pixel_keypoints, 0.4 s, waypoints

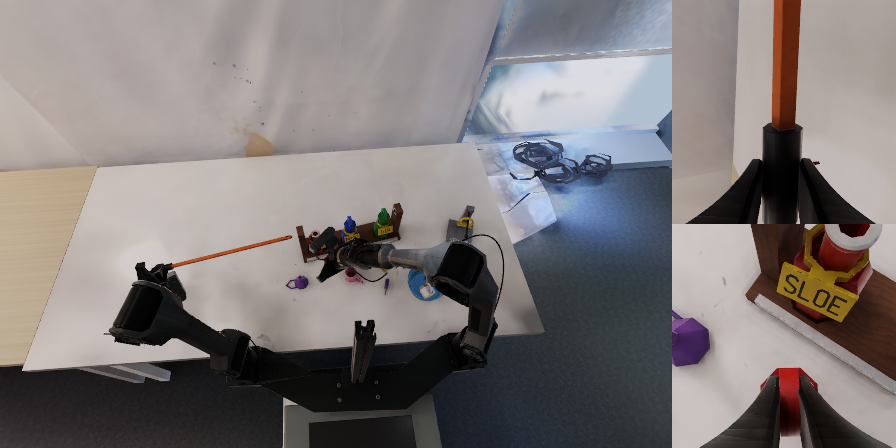R -18 110 1049, -35 18 92, 65 -67 37, 10. L -500 134 1000, -13 -54 83, 14 82 55, 20. Camera 1031, -3 -52 -86

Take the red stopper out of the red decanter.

R510554518493563517497555514 L314614500329573494325566506
